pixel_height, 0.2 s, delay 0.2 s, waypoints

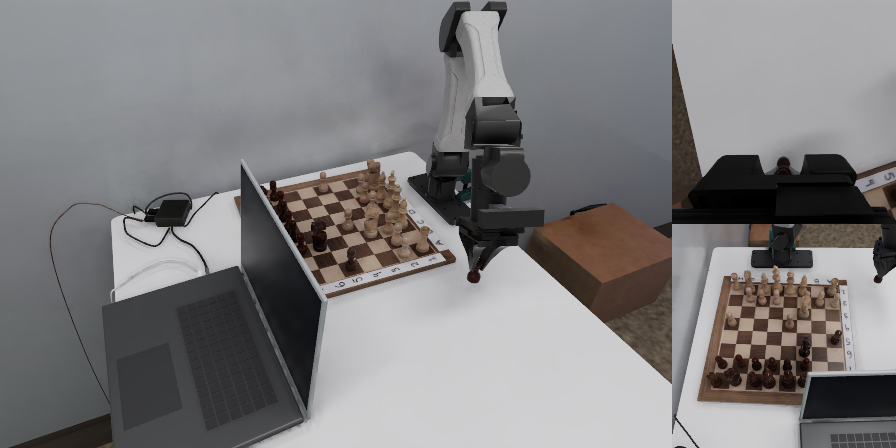R 253 572 604, 3 89 -46, -100 0 -7, 14. Camera 644, 0 62 78, 100 0 0

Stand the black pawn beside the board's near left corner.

R494226072497480499486
